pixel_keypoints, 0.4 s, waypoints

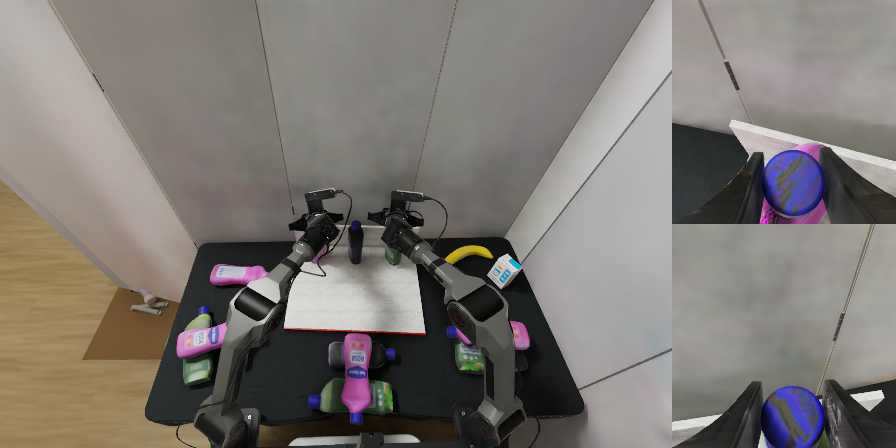R 188 -32 1002, 16 -24 96, 98 12 -14, 30. L -73 -17 1005, -20 -12 97, 97 -20 17, 30. Camera 975, -2 -65 -76

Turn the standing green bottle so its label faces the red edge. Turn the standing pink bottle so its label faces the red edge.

R561495482556481482562481486 L481496482480487482474489487
